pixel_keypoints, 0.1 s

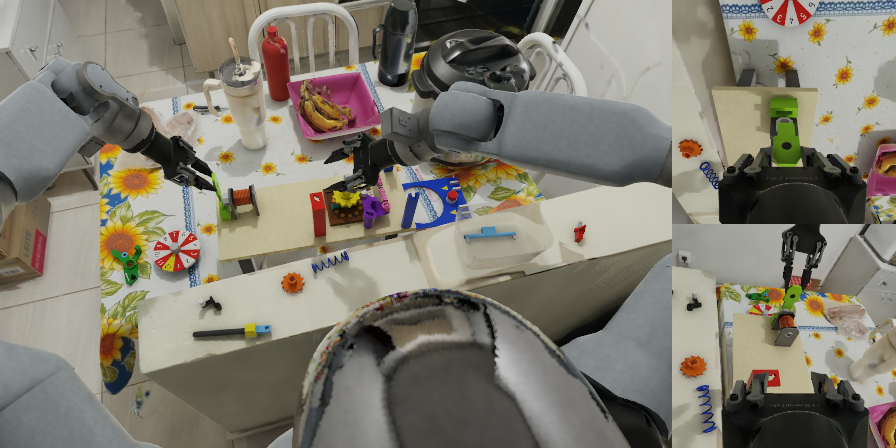R -15 -93 853, -69 19 70, -3 -97 23, 52. L -256 -86 916, 48 37 79, -20 -84 51, 33. Camera 1019, 0 -53 -85

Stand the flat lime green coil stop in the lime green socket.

R539400500493456499492400501 L333402513378439502378450520
